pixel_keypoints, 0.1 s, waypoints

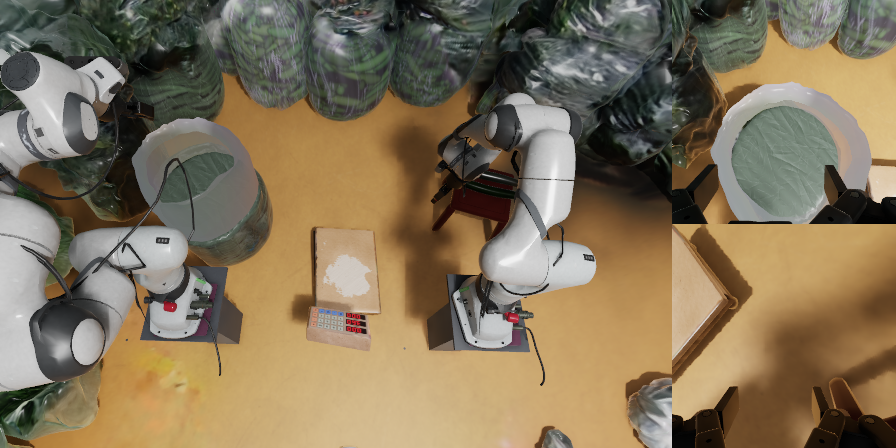R 431 -114 1559, -35 48 81, 63 -52 58, 65. L -528 -283 962, 1 -8 100, 100 1 -1, 88. Camera 1665, 2 -43 -90

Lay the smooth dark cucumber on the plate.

R638422499621455506627439498
